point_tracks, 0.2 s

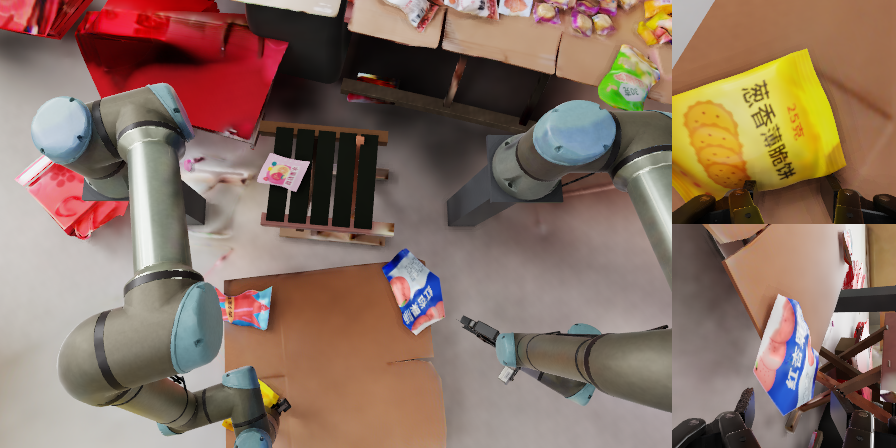R 357 271 1167, -74 -38 56, -40 -42 -81, 64. L -180 521 1182, -1 18 98, 80 -59 12, 52. Camera 1426, 1 -18 -98
0: (507.9, 346.1, 1.100)
1: (468.1, 326.1, 1.201)
2: (463.4, 319.1, 1.133)
10: (264.9, 423.2, 1.064)
11: (282.0, 402.9, 1.187)
12: (260.8, 419.5, 1.178)

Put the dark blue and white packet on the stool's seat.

0: (508.0, 346.1, 1.100)
1: (468.1, 326.1, 1.201)
2: (463.5, 319.0, 1.133)
10: (261.4, 421.3, 1.063)
11: (279.5, 401.6, 1.184)
12: (257.6, 417.3, 1.177)
